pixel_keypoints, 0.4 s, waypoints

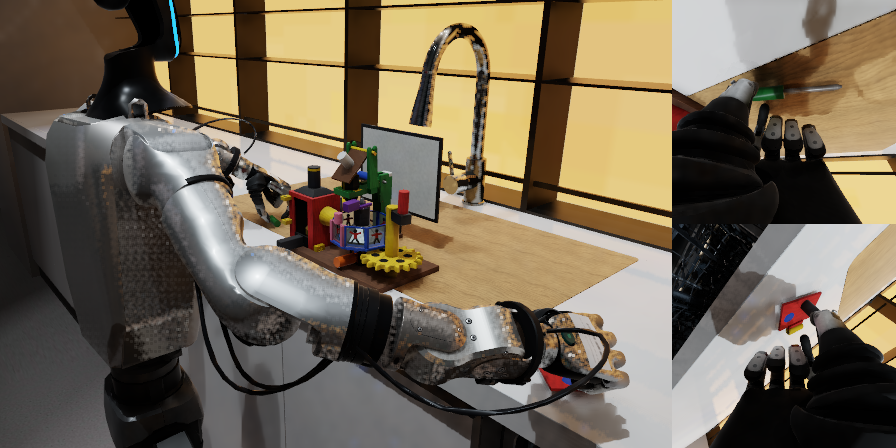R 241 139 603, 13 35 93, -99 9 10, 25, tips -6 -75 142, -5 -116 143, 3 -82 91, 19 -84 92, 32 -91 85. L -123 -10 1138, 11 99 8, 91 -14 40, 24, tips -3 83 138, -2 122 139, 6 89 85, 19 95 85, 32 100 78. Camera 378, 0 -94 -33

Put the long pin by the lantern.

R755664500746691500699695500t500499500i500501500 L433410501451496502428501500t500501500i500499500m500500500r500500500
